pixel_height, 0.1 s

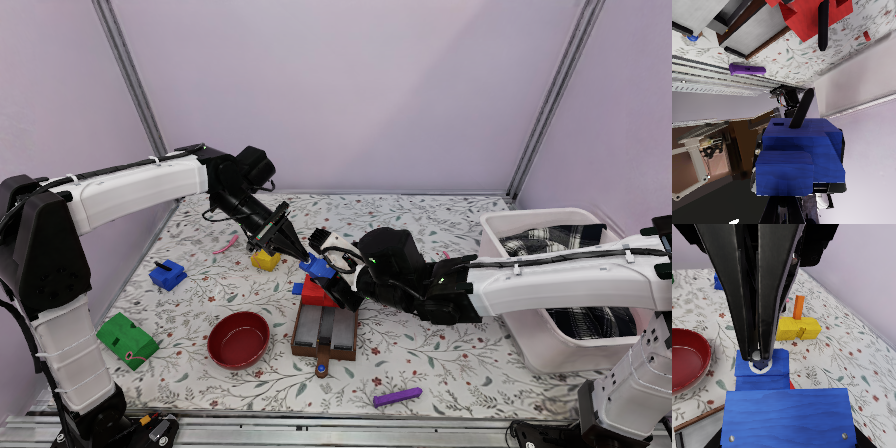R -16 455 409, -65 42 63, 57 -29 77, 60. L -66 422 414, 77 52 -36, 55 -29 78, 6. Camera 649, 0 64 77, 100 1 0

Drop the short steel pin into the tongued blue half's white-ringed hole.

R329268196500500501460 L303256228503500502494
